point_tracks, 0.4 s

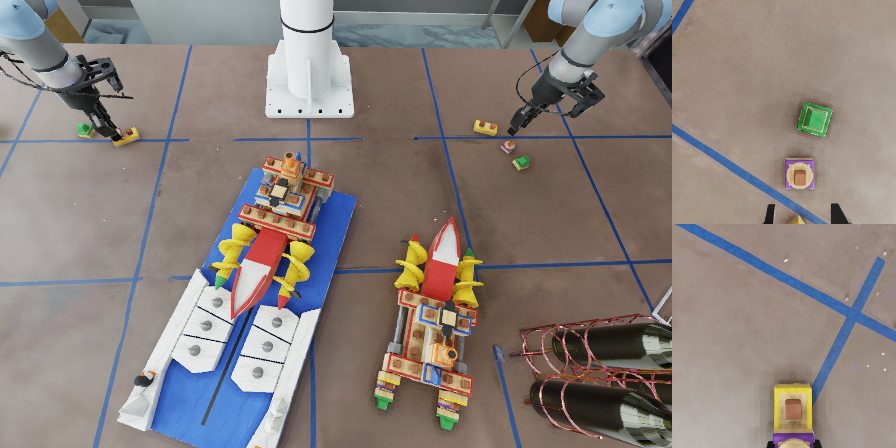R -595 -245 820, -5 42 91, 52 79 -34, 31. L 504 -267 846, -5 42 91, -81 52 -28, 49. Camera 705, 5 -42 -91
0: (82.4, 96.7, 0.712)
1: (111.4, 126.0, 0.829)
2: (116.6, 139.0, 0.812)
10: (547.5, 92.2, 0.737)
11: (510.1, 132.7, 0.836)
12: (526.2, 122.0, 0.855)

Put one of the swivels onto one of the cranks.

0: (82.8, 97.4, 0.714)
1: (113.2, 130.3, 0.826)
2: (115.2, 135.4, 0.819)
10: (547.5, 92.2, 0.737)
11: (510.1, 132.7, 0.836)
12: (526.3, 122.0, 0.855)
